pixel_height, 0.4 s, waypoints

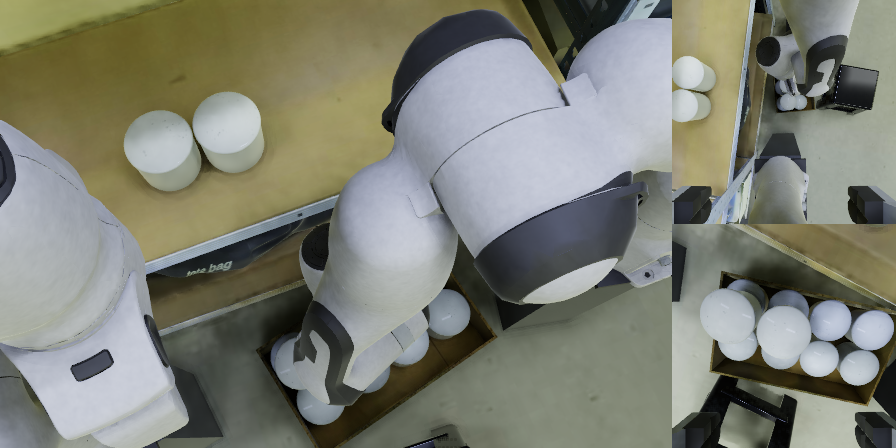R 34 1056 167, 15 97 -18, 69 2 72, 77. L -158 503 89, -2 100 2, 47 2 -88, 78. Camera 1409, 0 95 30, 100 0 0

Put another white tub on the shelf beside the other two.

R371349220507485503499 L124311905500500500501
